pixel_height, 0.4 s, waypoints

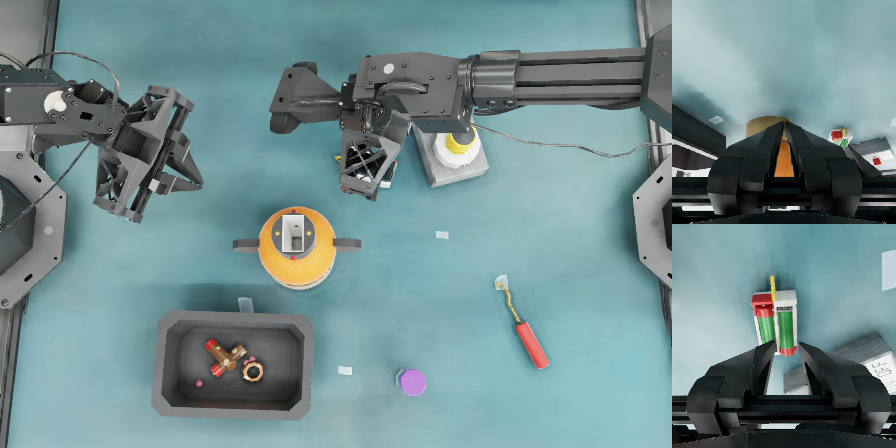R 73 743 245, 12 99 -4, 34 -1 94, 22. L -166 697 200, 44 89 -14, 37 -3 93, 0. Camera 781, 2 98 20, 100 -2 0

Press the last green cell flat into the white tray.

R386154053500494502499 L187184073498499504500
